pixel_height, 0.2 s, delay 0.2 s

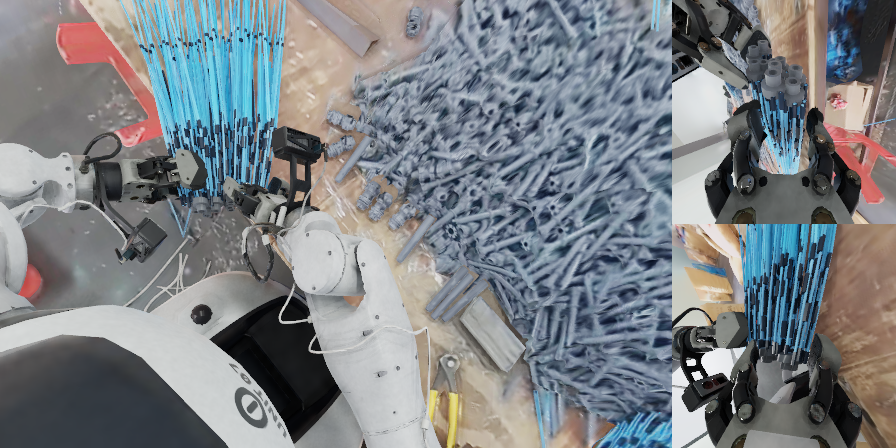R -135 816 192, -57 60 56, 72 69 0, 71. L -223 821 203, 82 56 15, -51 82 -27, 57. Camera 906, 0 99 16, 100 0 0

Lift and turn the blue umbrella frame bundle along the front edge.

R264189092511477503486 L219195089501471497484
